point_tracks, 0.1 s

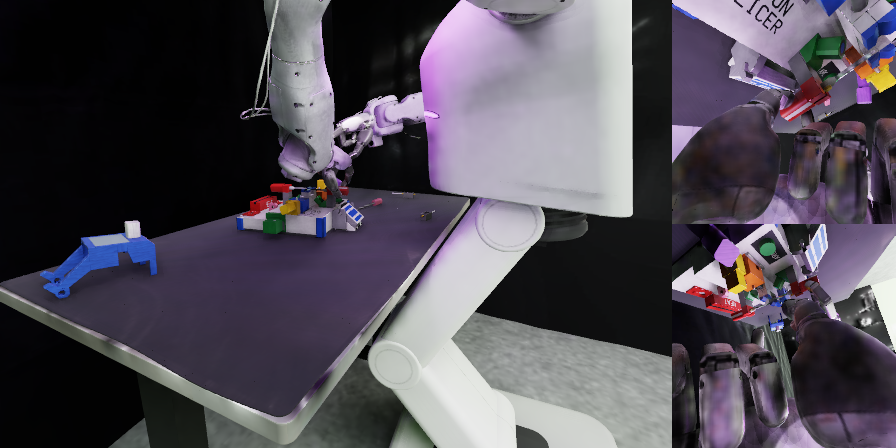R 15 -197 990, -29 92 -26, 96 29 -6, 36, tips -41 -72 200, -38 -116 199, -18 -75 99, 1 -78 90, 19 -87 80. L 12 -85 880, 4 68 73, 25 -72 65, 16, tips -41 84 194, -40 109 195, -17 75 101, 3 76 93, 21 82 84. Camera 243, 0 -97 -26
0: (352.9, 120.2, 1.021)
1: (331.8, 152.7, 0.991)
2: (350.6, 158.1, 0.988)
3: (-0.041, -0.072, 0.200)
4: (-0.038, -0.116, 0.199)
5: (-0.018, -0.075, 0.099)
6: (0.001, -0.078, 0.090)
7: (0.019, -0.087, 0.080)
10: (339.5, 151.9, 0.792)
11: (342.5, 186.3, 0.892)
12: (339.1, 195.6, 0.869)
13: (-0.041, 0.084, 0.194)
14: (-0.040, 0.109, 0.195)
15: (-0.017, 0.075, 0.101)
16: (0.003, 0.076, 0.093)
17: (0.021, 0.082, 0.084)

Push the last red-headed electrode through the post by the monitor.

0: (352.9, 120.2, 1.021)
1: (331.5, 152.7, 0.991)
2: (350.9, 158.2, 0.988)
4: (-0.037, -0.115, 0.199)
10: (339.5, 151.9, 0.792)
11: (341.7, 188.3, 0.887)
12: (339.8, 193.5, 0.874)
14: (-0.040, 0.108, 0.195)
